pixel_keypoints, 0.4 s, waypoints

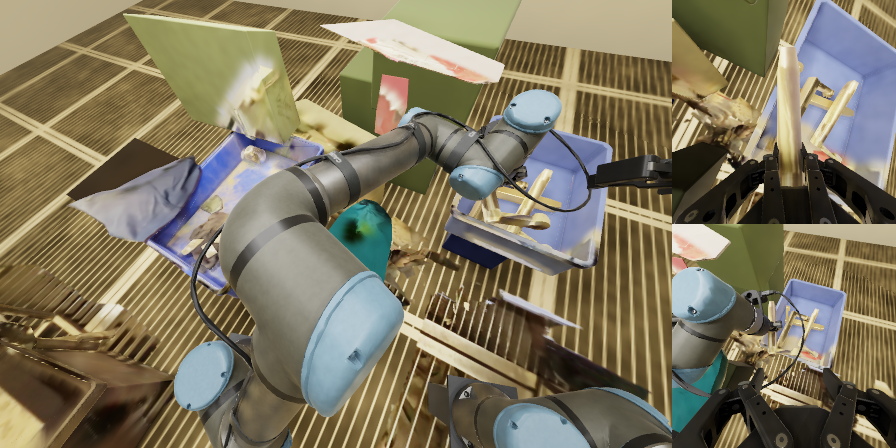R 441 -59 369, 16 0 99, 98 12 -16, 87. L 424 -102 679, 33 26 91, 94 -5 -33, 31. Camera 767, -9 -49 -87

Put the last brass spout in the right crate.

L677414568672439561663437548
